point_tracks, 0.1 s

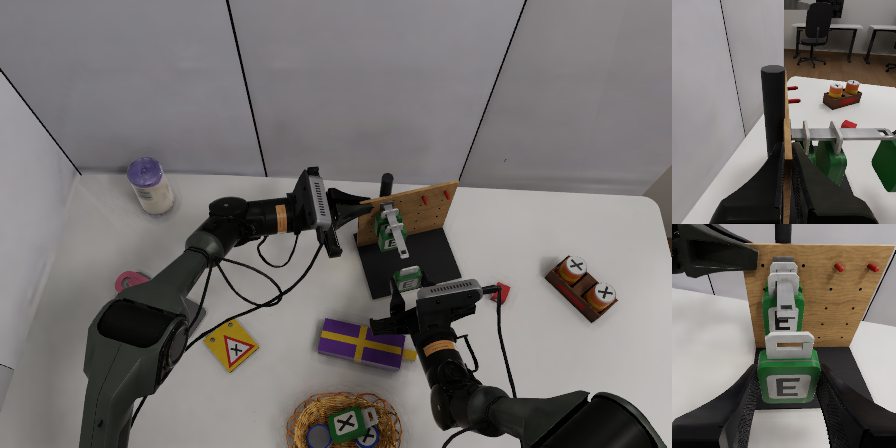R 120 97 884, -20 -64 74, 97 -21 8, 44. L 47 -31 898, 95 -13 28, 25 86 -45, 5. Camera 942, -1 -46 -89
0: (433.2, 341.8, 0.796)
1: (390.3, 287.3, 0.882)
2: (427.6, 278.9, 0.887)
10: (294.0, 214.1, 0.864)
11: (366.0, 211.8, 0.892)
12: (362.0, 199.2, 0.903)

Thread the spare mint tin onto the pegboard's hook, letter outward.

0: (432.1, 338.0, 0.792)
1: (401.5, 280.1, 0.879)
2: (413.3, 277.4, 0.881)
10: (294.0, 214.1, 0.864)
11: (365.6, 210.6, 0.893)
12: (362.4, 200.5, 0.902)
